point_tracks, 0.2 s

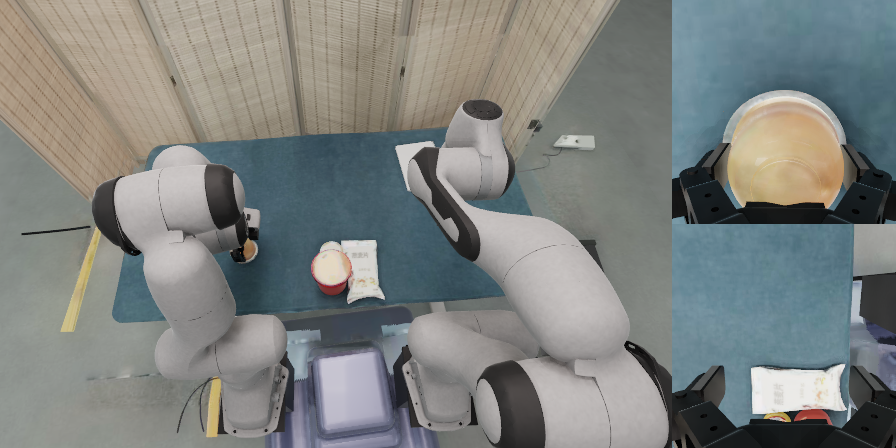R 258 -41 950, 0 50 87, 3 87 -50, 85. L -305 80 1238, 2 51 86, 6 86 -51, 72. Camera 1123, -1 -51 -86
0: (450.9, 179.2, 0.846)
1: (434.9, 190.7, 0.976)
2: (441.7, 225.9, 0.924)
10: (234.0, 230.0, 1.135)
11: (242.1, 261.0, 1.214)
12: (244.1, 236.1, 1.261)

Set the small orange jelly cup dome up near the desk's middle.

10: (234.1, 229.9, 1.135)
11: (242.5, 256.5, 1.222)
12: (243.8, 240.2, 1.253)
